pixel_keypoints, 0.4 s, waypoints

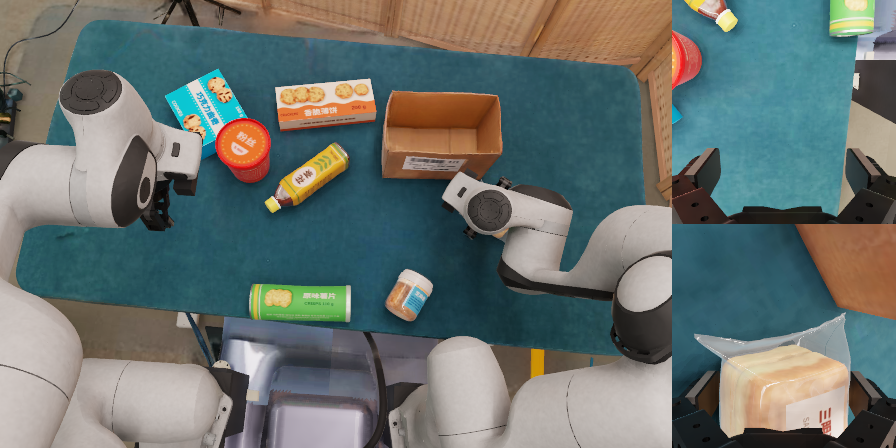R 333 -35 1234, 25 -4 97, 53 -83 -17, 85. L -277 -45 943, 0 32 95, -6 95 -32, 85. Camera 1194, 1 -30 -95

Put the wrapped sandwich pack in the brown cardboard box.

R650476501636504501663445501
